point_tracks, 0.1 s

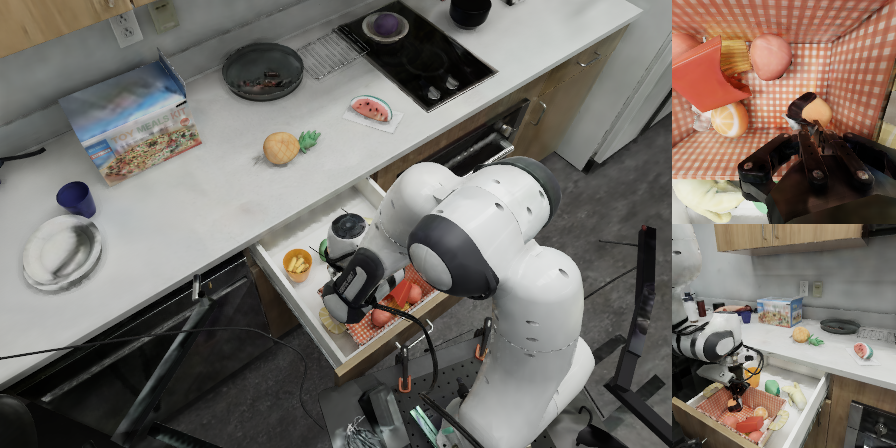R 22 191 1238, -1 55 84, -79 51 -34, 14. Camera 1239, 0 -54 -84
0: (345.9, 276.9, 1.137)
1: (349.7, 294.2, 1.243)
2: (339.5, 301.6, 1.232)

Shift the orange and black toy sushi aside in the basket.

0: (354.6, 287.8, 1.125)
1: (358.1, 304.1, 1.232)
2: (347.7, 311.9, 1.220)
